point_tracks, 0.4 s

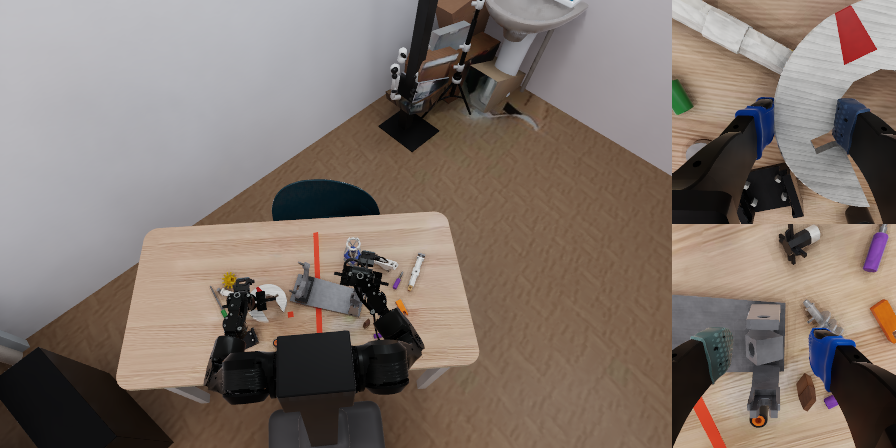R 83 184 1286, 9 26 96, 97 19 -15, 52. L -277 268 1336, -4 27 96, 99 -14 8, 39. Camera 1334, -1 -51 -86
0: (360.6, 276.8, 1.170)
1: (350.9, 279.3, 1.291)
2: (373.0, 284.0, 1.281)
10: (246.3, 301.8, 1.221)
11: (261.6, 303.2, 1.338)
12: (243.8, 306.1, 1.334)

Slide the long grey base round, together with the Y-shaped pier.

0: (359.7, 276.7, 1.171)
1: (350.1, 279.6, 1.291)
2: (371.7, 284.6, 1.281)
10: (244.1, 299.0, 1.217)
11: (253.2, 299.9, 1.335)
12: (247.1, 301.0, 1.333)
